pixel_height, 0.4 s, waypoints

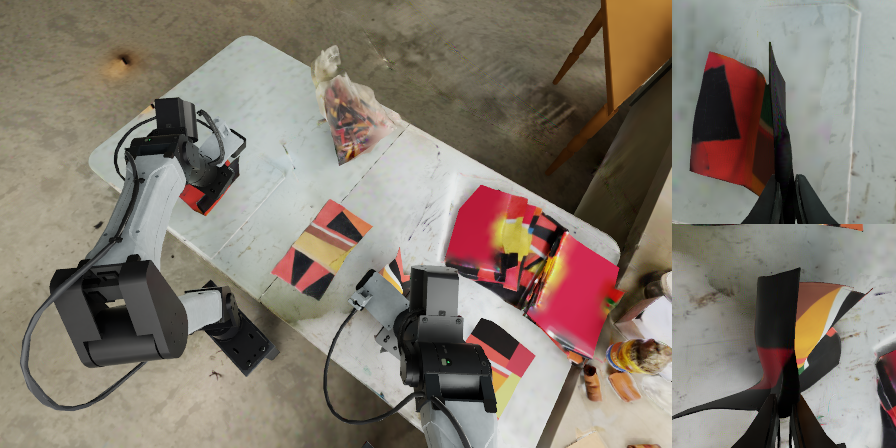R 106 620 125, -8 90 44, 62 -30 72, 9. L -251 642 412, 2 90 43, 83 22 -51, 9. Camera 787, 0 90 43, 100 0 0

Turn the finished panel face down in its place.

R383326134503501499498 L231190115505487502498
